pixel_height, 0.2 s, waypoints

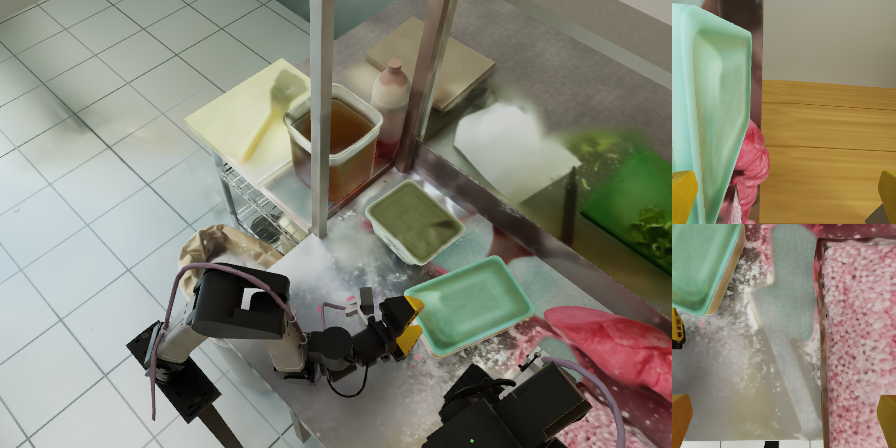R 227 739 179, 36 86 35, 70 0 -72, 94. L 148 933 403, 87 -4 49, -8 -99 7, 94. Camera 1056, 0 84 55, 100 0 0

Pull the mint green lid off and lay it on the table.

R508417317500500500501 L412330075501502523501
